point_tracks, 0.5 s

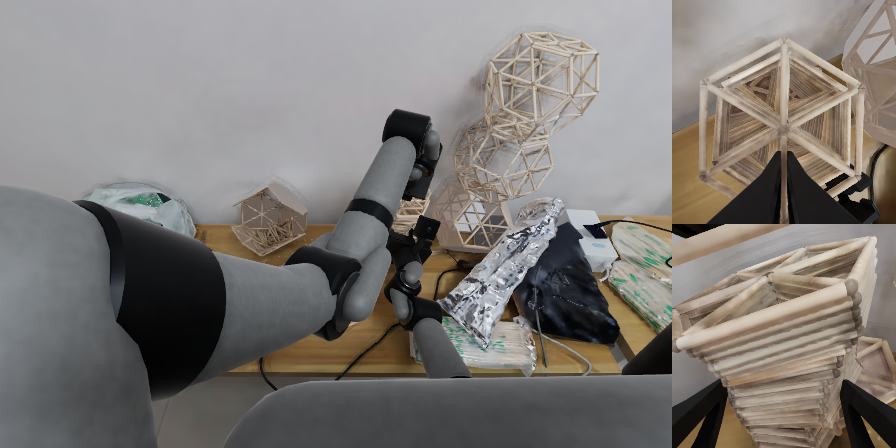R 148 12 793, -4 -65 76, 92 26 27, 72. L 150 -65 732, 19 30 93, 91 31 -29, 3. Base. Camera 658, 0 -69 -72
0: (408.2, 266.3, 0.702)
1: (380.8, 224.0, 0.781)
2: (414.4, 234.0, 0.806)
10: (404.2, 169.7, 0.620)
11: (409.4, 196.0, 0.728)
12: (399.1, 193.0, 0.735)
base: (0.000, 0.000, 0.000)

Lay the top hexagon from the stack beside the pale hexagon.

0: (408.3, 266.3, 0.702)
1: (381.4, 224.2, 0.781)
2: (413.8, 233.8, 0.806)
10: (405.1, 168.8, 0.617)
11: (409.8, 195.1, 0.726)
12: (401.0, 192.6, 0.732)
